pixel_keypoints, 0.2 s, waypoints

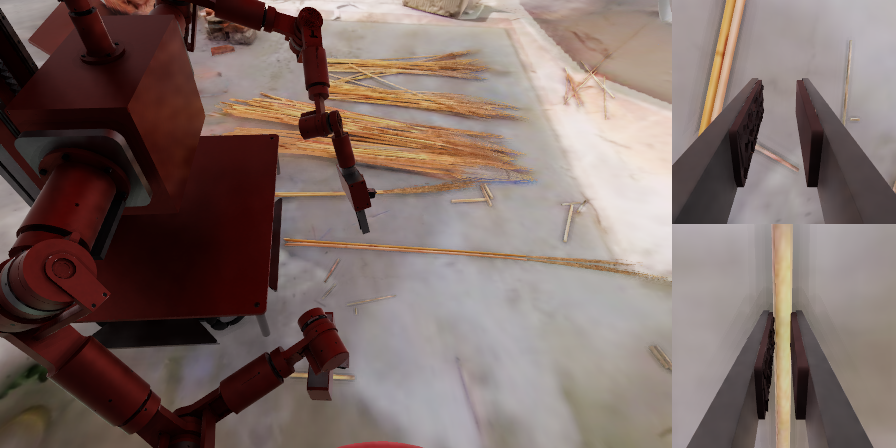R -18 361 912, 8 63 77, -5 78 -63, 8. L 78 8 1056, 26 84 48, 18 45 -88, 17. Camera 951, 0 -63 -78

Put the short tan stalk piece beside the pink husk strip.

R487698500493718498492732502 L517448498529509502526502495
